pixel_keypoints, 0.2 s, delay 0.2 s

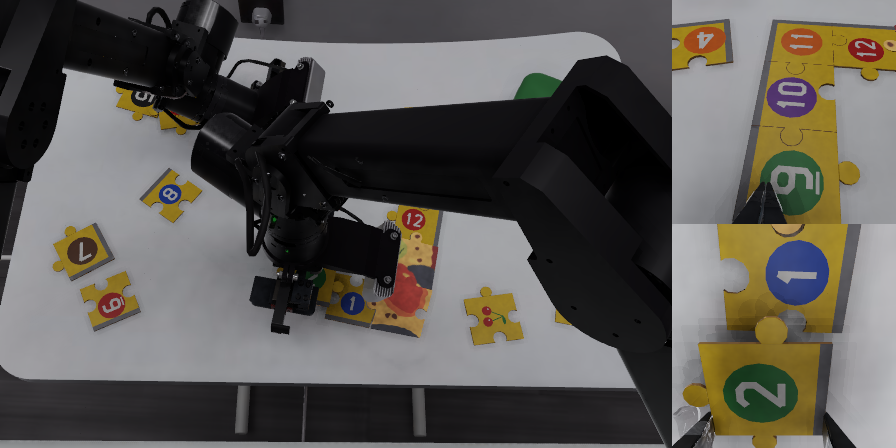R -45 51 727, -6 42 91, -17 89 -42, 52. L -18 -87 811, 83 33 45, -14 90 -40, 0. Camera 711, 2 -42 -91

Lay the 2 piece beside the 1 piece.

R453515503461543500448623507 L392333506479408512482386512
